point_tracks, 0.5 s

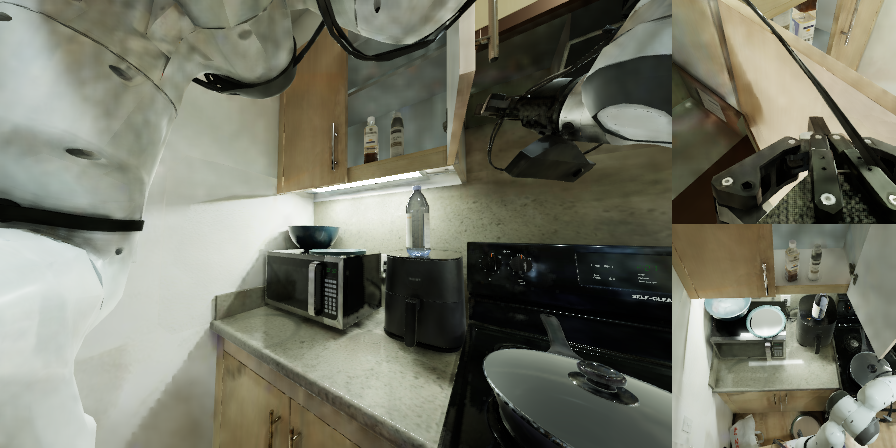R 297 -232 419, -20 -45 87, -97 -2 -23, 0. Camera 359, 1 -100 6
0: (546.8, 107.2, 0.315)
1: (486.3, 110.6, 0.422)
2: (478.3, 109.1, 0.417)

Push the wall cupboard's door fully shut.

0: (548.6, 104.4, 0.315)
1: (487.7, 109.4, 0.422)
2: (479.8, 107.7, 0.418)
